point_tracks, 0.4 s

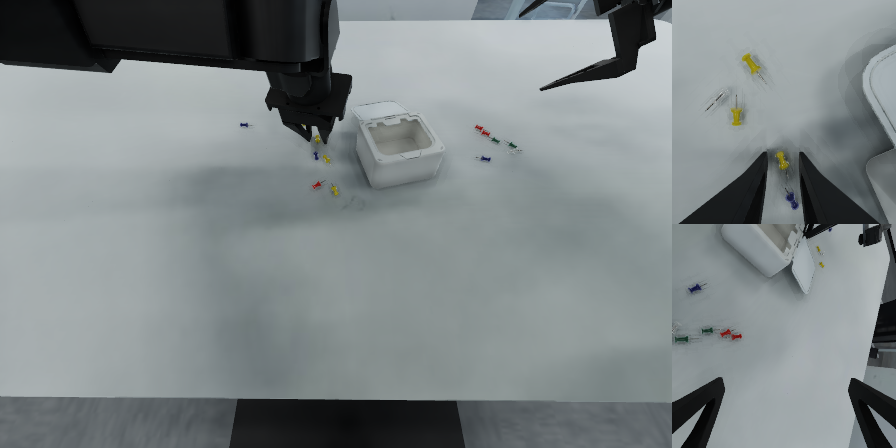R 283 -242 349, -73 22 64, -47 -85 -23, 99. L -30 -144 408, 5 33 94, 97 20 -12, 25. Base. Camera 288, -1 -51 -86
0: (680.0, -25.9, 0.272)
1: (552.0, 90.8, 0.363)
2: (528.1, 3.1, 0.335)
10: (305.0, 66.8, 0.295)
11: (330.9, 137.2, 0.405)
12: (304.1, 133.0, 0.410)
base: (0.000, 0.000, 0.000)

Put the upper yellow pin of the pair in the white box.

0: (679.7, -25.8, 0.272)
1: (551.9, 91.1, 0.363)
2: (527.9, 2.9, 0.335)
10: (305.1, 66.4, 0.295)
11: (323.5, 135.4, 0.407)
12: (311.6, 133.5, 0.410)
